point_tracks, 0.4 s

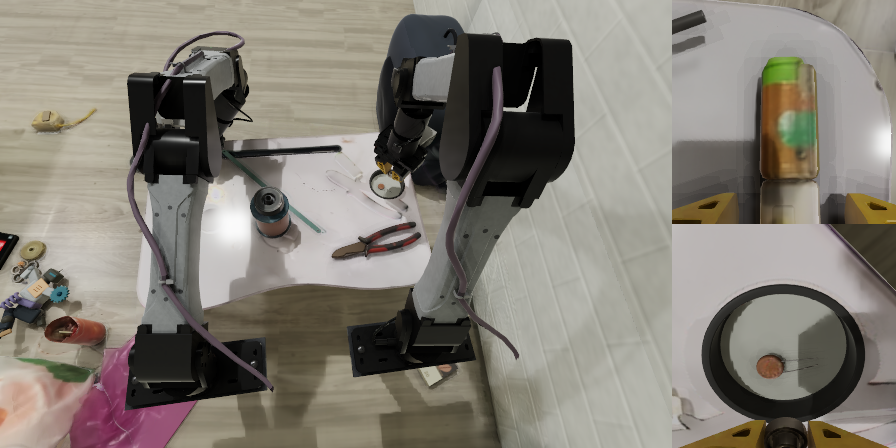R 123 -115 716, -6 43 90, 75 61 -24, 14. L -328 -168 750, -66 46 59, -27 -88 39, 40. Camera 650, 7 -41 -91
0: (406.0, 134.7, 0.608)
1: (385.8, 167.1, 0.720)
2: (398.2, 176.0, 0.712)
10: (217.0, 116.8, 0.679)
11: (192.4, 140.8, 0.761)
12: (194.8, 161.4, 0.738)

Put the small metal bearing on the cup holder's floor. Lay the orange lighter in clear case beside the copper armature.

0: (405.8, 140.2, 0.640)
1: (388.9, 171.6, 0.751)
2: (395.8, 176.6, 0.746)
10: (216.5, 114.8, 0.676)
11: (191.8, 138.6, 0.759)
12: (194.4, 160.0, 0.735)
